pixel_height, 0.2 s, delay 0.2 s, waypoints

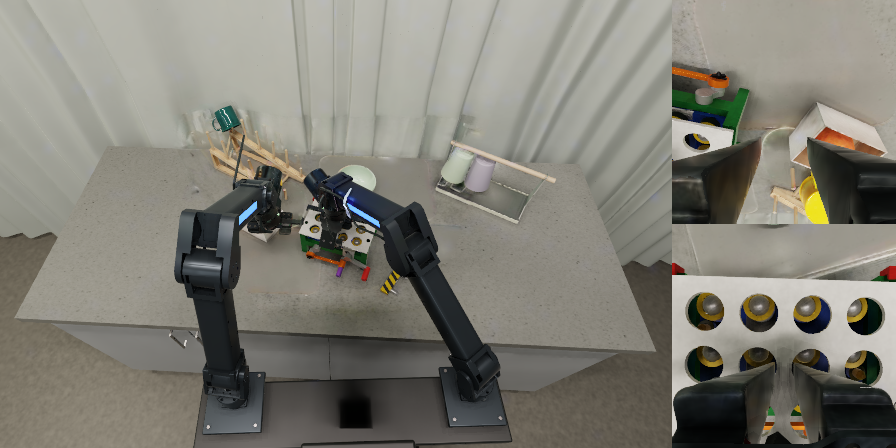R 13 925 632, 11 95 30, 95 -1 -30, 14. L -168 876 568, 2 97 25, -100 0 7, 35. Camera 1059, 0 83 56, 100 0 0

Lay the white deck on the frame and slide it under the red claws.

R339224121499498500486 L274231184501500499499
